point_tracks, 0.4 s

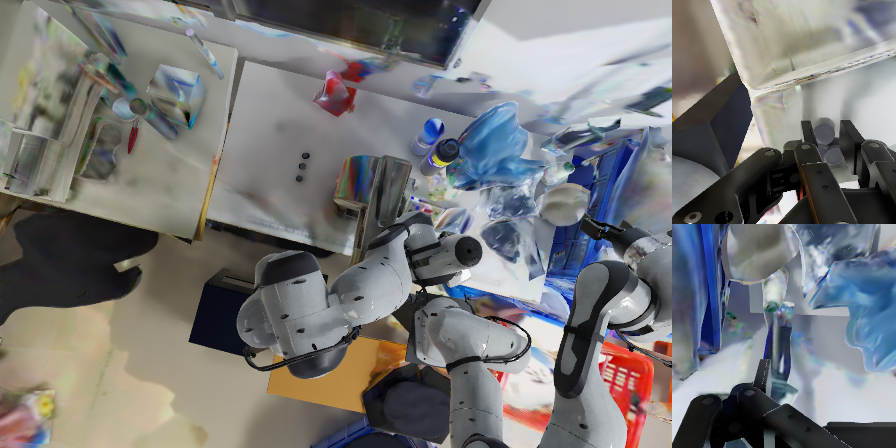R 637 -8 958, 8 -42 91, -98 -18 0, 88. L 295 93 1243, -1 8 100, 43 -90 8, 23. Camera 1326, 0 -8 -100
0: (632.3, 243.6, 0.850)
1: (624.9, 224.6, 0.958)
2: (580.4, 216.5, 0.959)
10: (441.8, 253.5, 1.123)
11: (434.0, 247.6, 1.244)
12: (428.3, 260.2, 1.241)

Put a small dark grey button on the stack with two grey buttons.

0: (632.4, 243.6, 0.850)
1: (625.0, 224.5, 0.958)
2: (580.5, 216.5, 0.959)
10: (441.3, 253.5, 1.131)
11: (433.6, 247.7, 1.253)
12: (428.0, 260.1, 1.249)
